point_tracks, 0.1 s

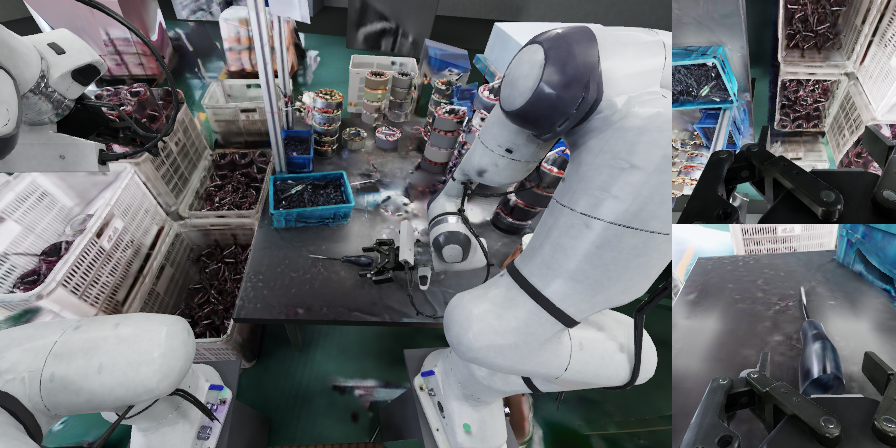R 78 119 811, -91 14 40, 18 -74 65, 88. L -396 -138 500, -8 17 98, -100 3 -8, 88. Camera 708, 3 -66 -75
0: (399.0, 258.6, 0.763)
1: (358.6, 276.8, 0.776)
2: (362.6, 248.1, 0.846)
10: (75.1, 117.6, 0.382)
11: (102.0, 153.2, 0.495)
12: (161.2, 152.9, 0.504)

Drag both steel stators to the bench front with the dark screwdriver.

0: (399.5, 258.7, 0.764)
1: (359.2, 276.8, 0.777)
2: (363.2, 248.1, 0.847)
